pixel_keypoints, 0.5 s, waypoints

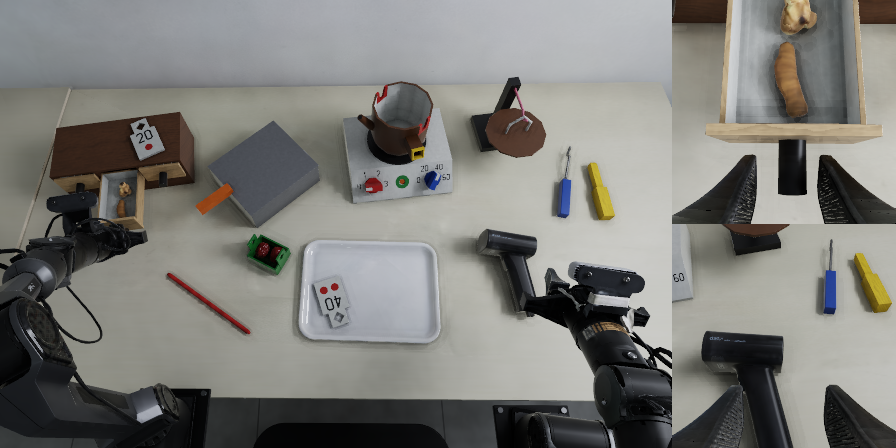R 354 85 695, 13 -46 88, 99 12 -8, 45. L -421 22 863, -7 -15 99, 99 -13 5, 35. Camera 855, -3 -41 -91

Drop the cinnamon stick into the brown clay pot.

R759660500706578500753586500 L231466439284468448257475451
